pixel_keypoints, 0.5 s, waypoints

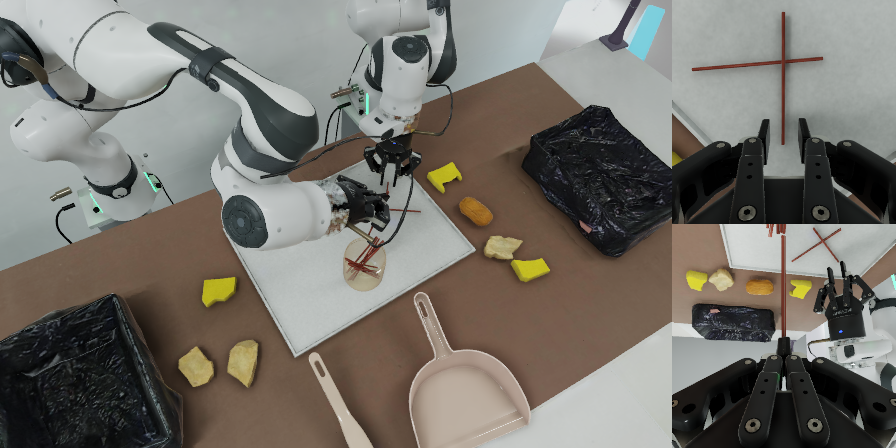R 85 -46 853, 59 -12 80, -66 -65 39, 2. L 129 -108 1141, -3 66 75, -99 -14 8, 28. Camera 961, 0 -52 -85

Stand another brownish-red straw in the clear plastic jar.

R502510568540503562534495559 L557386516544440514559444515
